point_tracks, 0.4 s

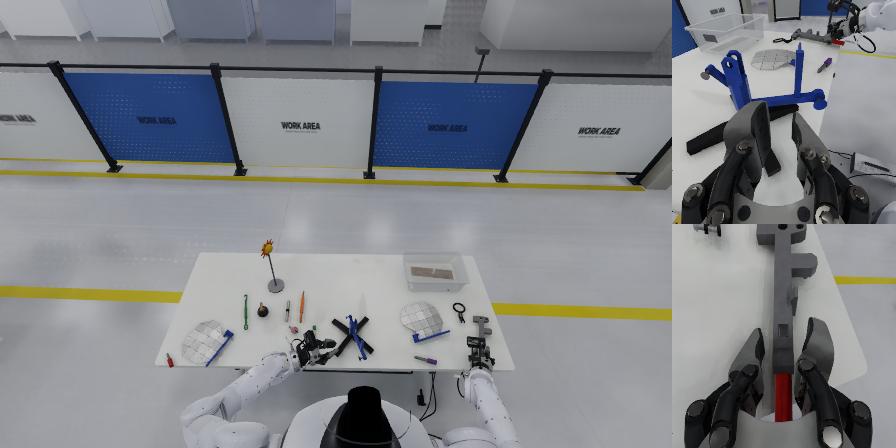R 605 523 1289, 41 -26 87, 90 -5 -44, 40. L -1 479 1214, 95 -23 23, 33 68 -66, 20. Camera 1323, 0 -70 -71
0: (482.4, 369.9, 1.184)
1: (474.6, 349.7, 1.302)
2: (490.5, 351.5, 1.276)
10: (305.9, 357.1, 1.187)
11: (337.4, 351.8, 1.201)
12: (334.0, 342.2, 1.227)

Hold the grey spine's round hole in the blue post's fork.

0: (482.2, 369.2, 1.201)
1: (474.5, 349.4, 1.319)
2: (490.3, 351.3, 1.293)
10: (305.8, 357.1, 1.187)
11: (337.3, 351.8, 1.201)
12: (334.0, 342.2, 1.227)
